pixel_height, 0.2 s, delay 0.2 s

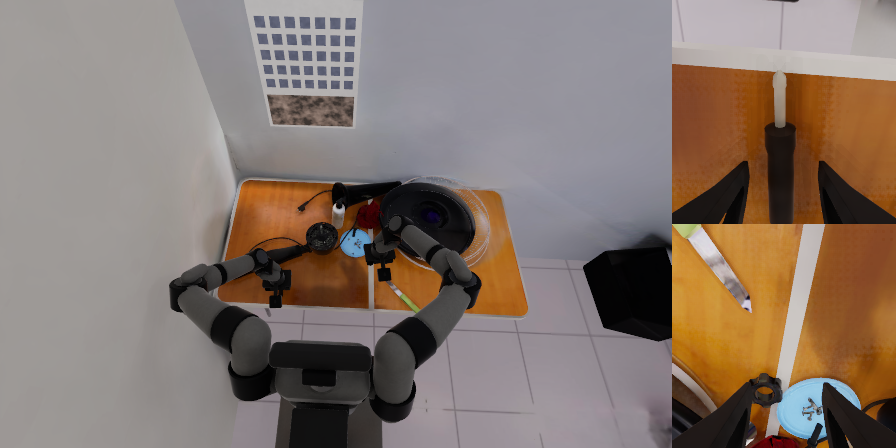R 149 1168 540, 1 100 0, -99 1 -11, 44. L -212 1281 485, 0 100 -2, -100 0 -4, 44. Camera 1300, 0 86 51, 100 0 0

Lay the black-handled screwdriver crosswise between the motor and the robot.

R377262131500500500501 L281287014501499500501
